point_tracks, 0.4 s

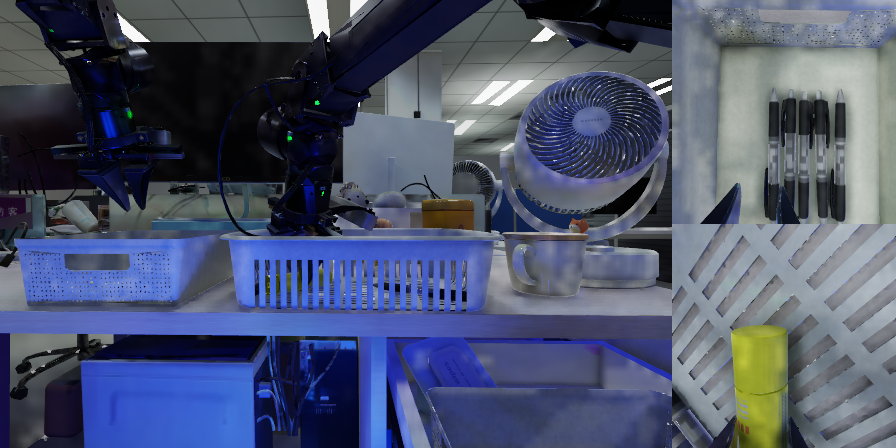R -48 67 508, -10 92 39, 63 36 -69, 23. L -289 -31 537, 0 88 48, 100 0 -1, 19. Camera 103, 0 -100 -2
0: (306.3, 188.8, 0.462)
1: (291.7, 266.7, 0.523)
2: (309.6, 281.1, 0.493)
10: (108.3, 116.9, 0.479)
11: (146.6, 202.4, 0.537)
12: (119.6, 202.4, 0.537)

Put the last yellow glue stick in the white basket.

0: (311.9, 143.5, 0.446)
1: (298.4, 230.1, 0.504)
2: (306.8, 236.6, 0.490)
10: (108.3, 117.0, 0.479)
11: (146.9, 202.6, 0.536)
12: (119.3, 202.5, 0.537)
